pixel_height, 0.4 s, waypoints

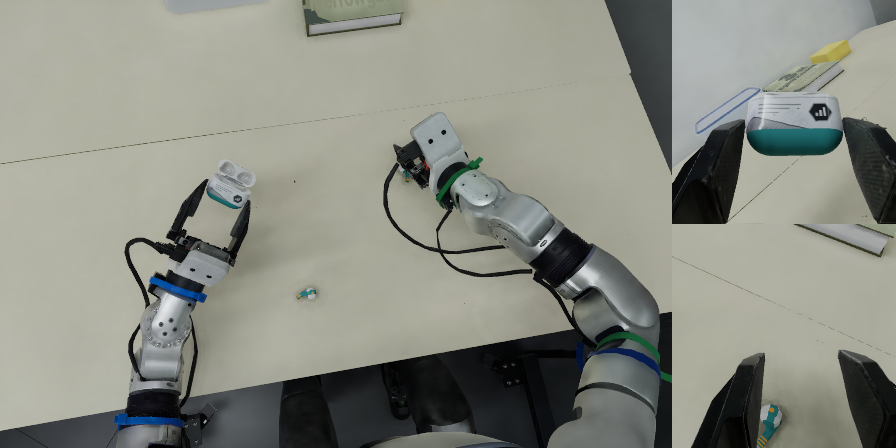R 112 676 305, -43 53 73, 82 -12 56, 39. L -142 616 197, 39 -8 92, 82 49 -31, 53. Camera 747, 0 97 25, 100 0 0

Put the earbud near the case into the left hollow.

R359179057492445508501 L226198131501500501460
